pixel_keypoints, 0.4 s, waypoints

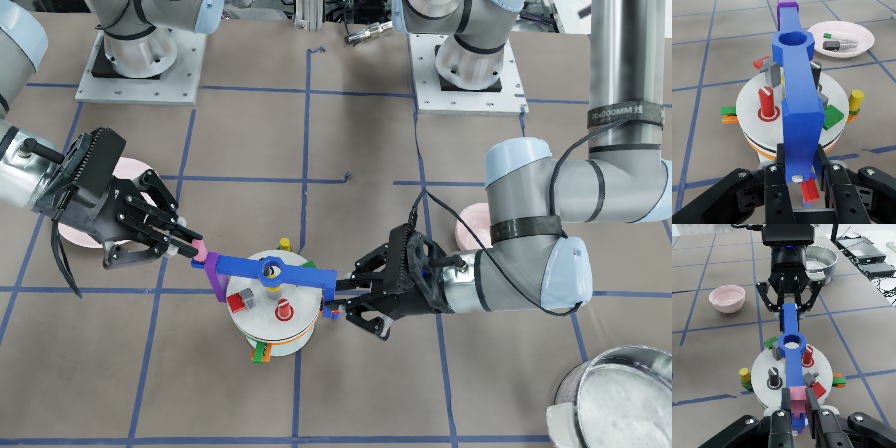R -186 25 612, 73 42 54, -13 86 -50, 16. L 1 102 694, -82 17 54, 16 -84 51, 27. Camera 801, 5 -50 -86

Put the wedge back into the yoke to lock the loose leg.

R263472513358523505353544518 L576594500502596490500616509
